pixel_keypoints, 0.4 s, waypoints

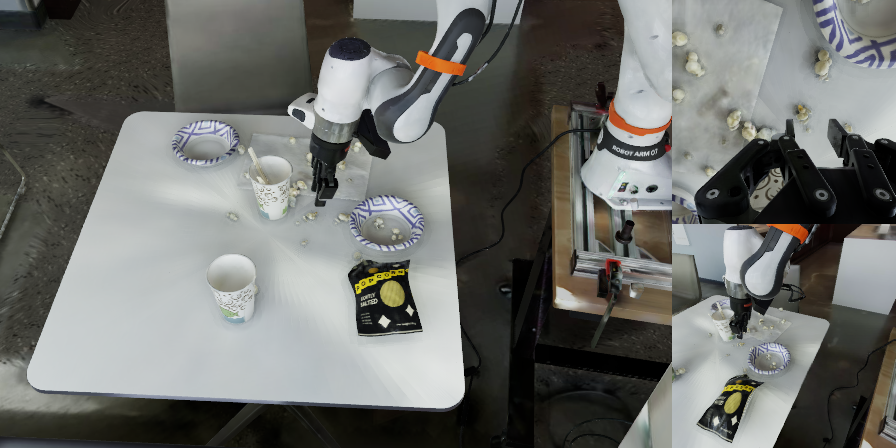R -35 -60 1469, -18 69 70, 18 72 -67, 39. Camera 1105, 0 -68 -73

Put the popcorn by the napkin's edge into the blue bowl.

R489403510476452512480485509
